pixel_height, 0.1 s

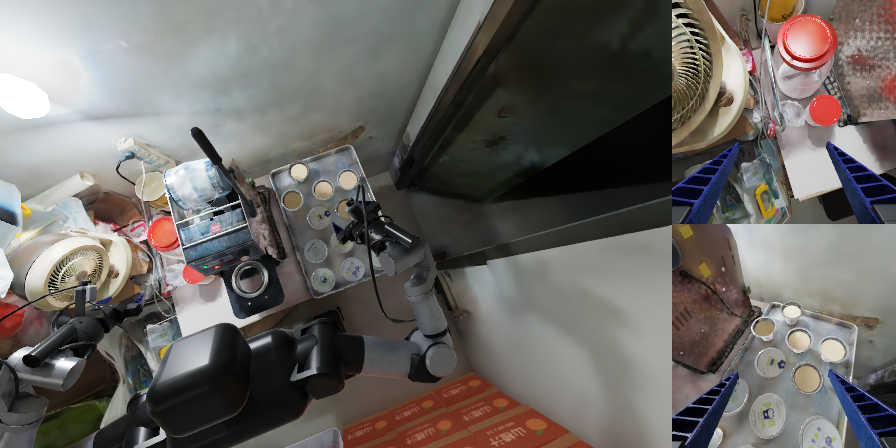R 33 906 224, -56 60 57, 72 1 69, 103. L -654 909 -47, -6 84 54, 100 1 9, 103. Camera 1217, 0 98 20, 100 0 0

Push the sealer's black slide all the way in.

R345216309497500501460
